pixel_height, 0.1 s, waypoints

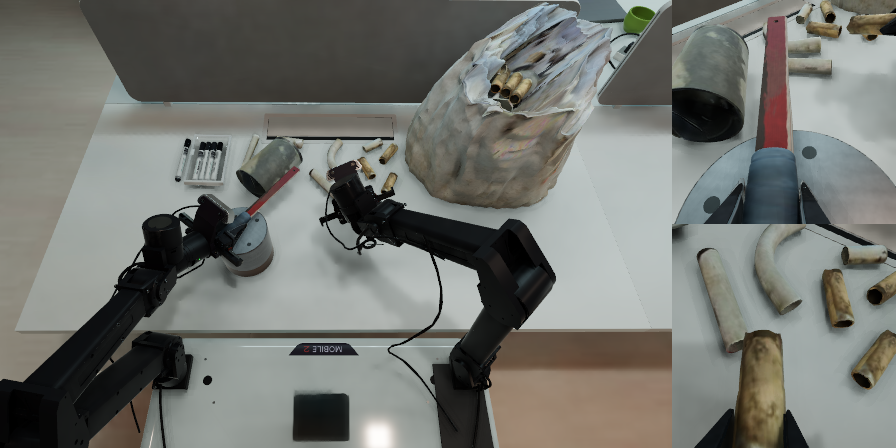R 49 780 527, -9 67 74, 93 -21 30, 23. L -203 746 437, 55 41 72, 78 4 -62, 26. Camera 879, 1 86 51, 100 -1 0

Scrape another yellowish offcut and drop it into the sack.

R298201119474422456477 L239229123495502499474
